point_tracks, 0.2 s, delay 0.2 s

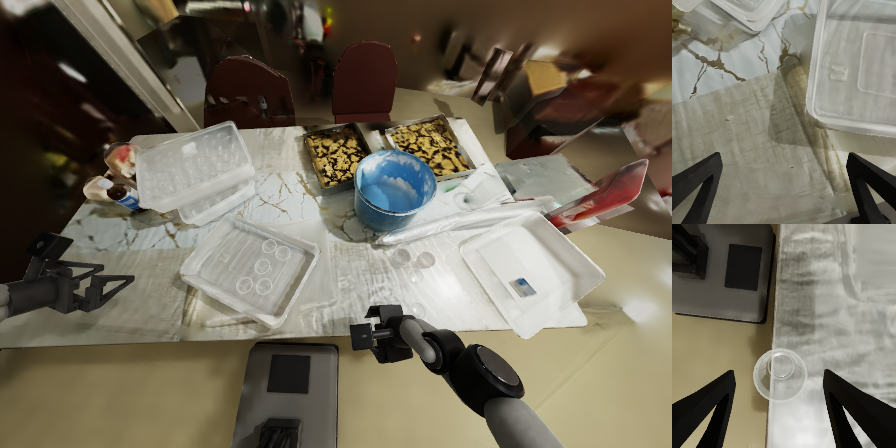R 87 267 466, -44 46 77, -10 -88 47, 61. L -521 117 438, 17 -7 98, 96 25 -15, 89. Base. Camera 621, -2 -45 -89
0: (406.5, 330.8, 0.373)
1: (374.2, 351.5, 0.447)
2: (368.2, 313.7, 0.485)
10: (17.8, 298.0, 0.320)
11: (131.0, 281.1, 0.430)
12: (94.3, 267.7, 0.446)
base: (0.000, 0.000, 0.000)

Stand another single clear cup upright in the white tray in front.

0: (404.8, 331.7, 0.381)
1: (373.0, 352.3, 0.454)
2: (367.1, 314.6, 0.492)
10: (18.0, 298.0, 0.320)
11: (131.2, 281.2, 0.430)
12: (94.3, 267.7, 0.446)
